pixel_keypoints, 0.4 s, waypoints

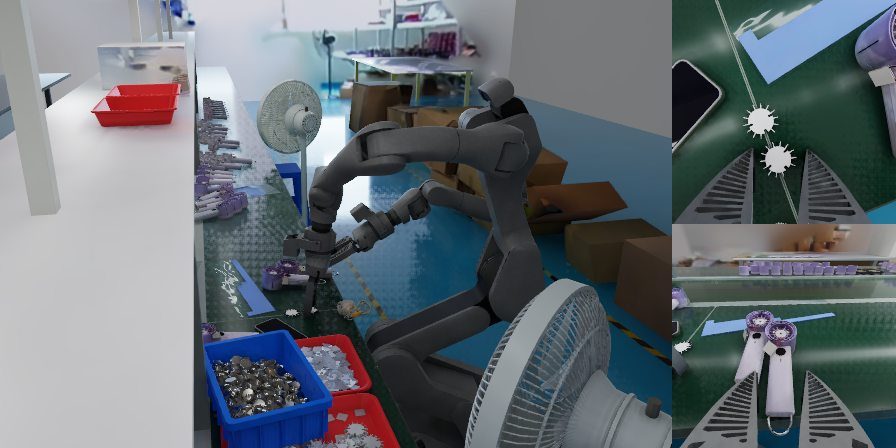R -33 114 1894, -84 54 7, -14 -34 93, 59. L -73 233 1696, -13 92 36, 17 -34 93, 61. Base. Camera 816, 0 -94 -34

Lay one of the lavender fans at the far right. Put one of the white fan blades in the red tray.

R522526502492563504489550499 L479566500477611502471633498 B500500500
